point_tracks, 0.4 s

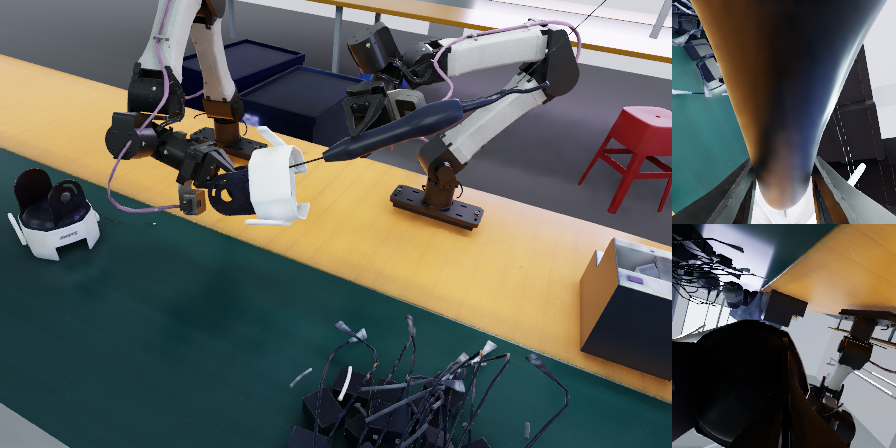R -169 -71 809, 89 45 0, 14 -28 95, 3. L 39 -131 740, -30 73 -62, -37 -68 -63, 35. Camera 580, 7 -81 -58
0: (178.0, 152.3, 0.809)
1: (237.2, 184.4, 0.798)
2: (241.6, 181.8, 0.820)
10: (378.8, 99.3, 0.814)
11: (354.7, 127.6, 0.722)
12: (366.2, 155.1, 0.757)

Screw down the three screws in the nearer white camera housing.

0: (177.9, 151.8, 0.809)
1: (237.3, 183.8, 0.799)
2: (241.2, 181.6, 0.818)
10: (370.0, 100.2, 0.818)
11: (348.8, 136.9, 0.737)
12: (352.9, 146.9, 0.749)
